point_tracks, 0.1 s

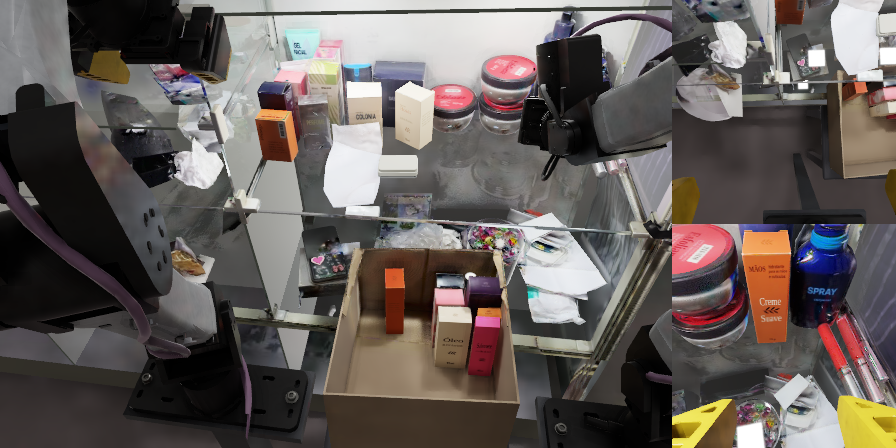R 321 -146 729, 35 -25 90, 93 15 -32, 51. L -175 -156 523, 14 29 95, 99 5 -16, 94. Camera 552, -8 -70 -71
0: (565.2, 128.6, 0.620)
1: (534.4, 120.2, 0.740)
2: (587.6, 124.3, 0.717)
10: (97.3, -12.1, 0.410)
11: (218.3, 72.6, 0.514)
12: (114.5, 72.6, 0.533)

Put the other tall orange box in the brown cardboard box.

0: (565.2, 111.4, 0.628)
1: (531.2, 101.4, 0.746)
2: (583.3, 105.6, 0.727)
10: (97.3, -12.2, 0.410)
11: (218.3, 72.6, 0.514)
12: (114.6, 72.6, 0.533)
